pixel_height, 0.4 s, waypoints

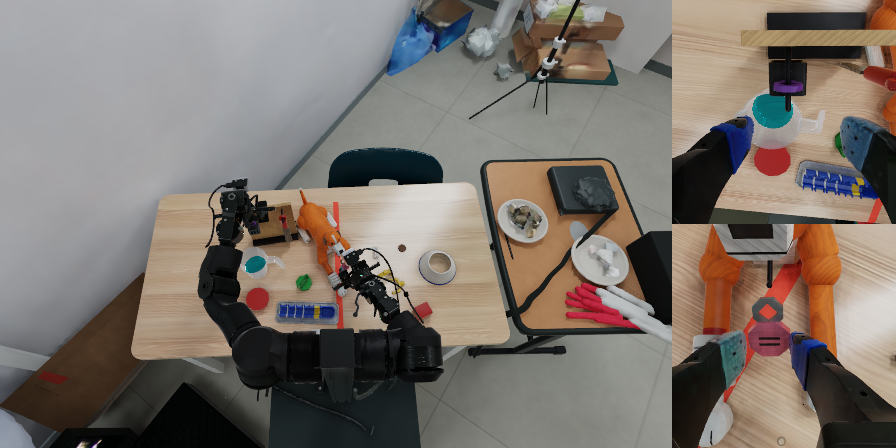R 15 1217 466, -38 67 64, 87 1 50, 27. L -270 1032 546, -4 97 26, 99 0 15, 55. Camera 1276, -1 89 46, 100 1 0

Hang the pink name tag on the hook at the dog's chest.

R345265056501500500473 L249219245500499501499
